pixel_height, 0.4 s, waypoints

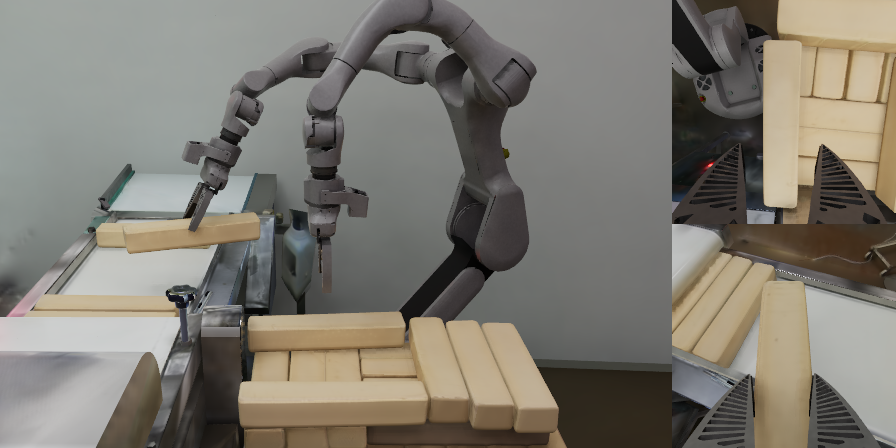R -390 678 1879, -44 88 -17, -35 0 94, 75. L -25 690 1536, 0 100 0, 9 0 -100, 97. Camera 876, 0 34 94, 100 0 0

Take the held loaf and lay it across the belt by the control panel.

R186225174500519499495 L325278186500500500501
